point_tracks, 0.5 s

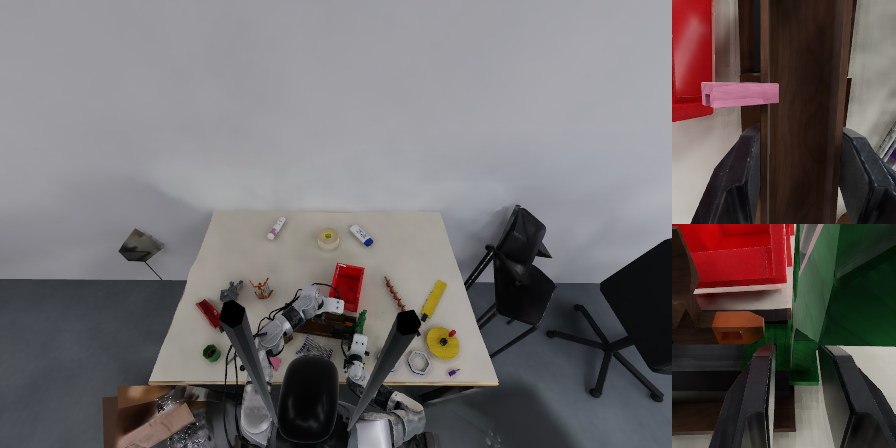R 74 403 1014, 10 -50 86, 98 19 -1, 21. L -38 341 1003, 23 66 71, -14 75 -65, 37. Camera 1061, 1 -65 -76
0: (354.4, 362.7, 0.911)
1: (350.5, 331.4, 1.015)
2: (361.3, 333.6, 1.014)
10: (316.4, 301.8, 0.918)
11: (324.2, 324.4, 0.985)
12: (326.8, 309.4, 1.022)

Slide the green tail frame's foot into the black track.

0: (350.0, 362.1, 0.911)
1: (346.7, 331.0, 1.015)
2: (357.3, 333.1, 1.014)
10: (316.5, 301.8, 0.918)
11: (325.1, 319.4, 0.997)
12: (326.0, 314.1, 1.010)
